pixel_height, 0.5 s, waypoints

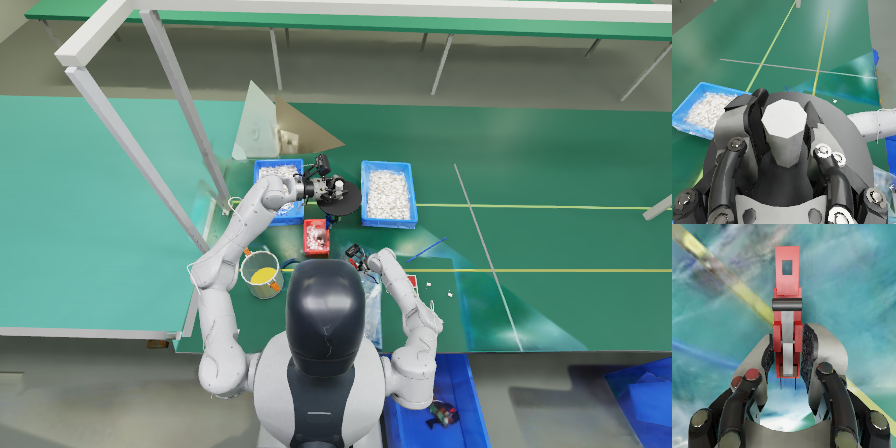R 155 1380 644, -29 91 28, 71 1 70, 24. L 46 815 682, 95 21 25, 25 0 -97, 27. Camera 1408, 2 84 55, 100 -2 0

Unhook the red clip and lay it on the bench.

R360269018500499500476 L344189592500500500473
